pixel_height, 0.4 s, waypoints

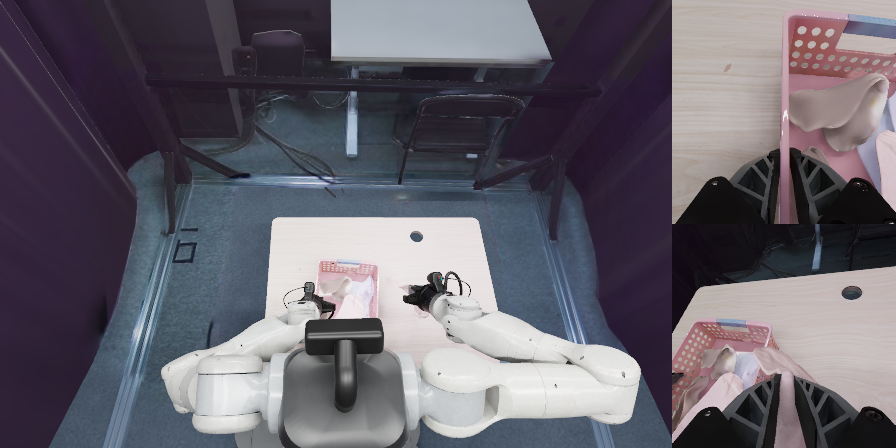R 261 1161 465, -29 73 62, 96 24 18, 9. L -32 1310 484, 15 81 57, 99 -13 -7, 6. Camera 1367, 2 86 51, 100 -3 0

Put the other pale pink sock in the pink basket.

R413289206500500500491 L316301055499500500494
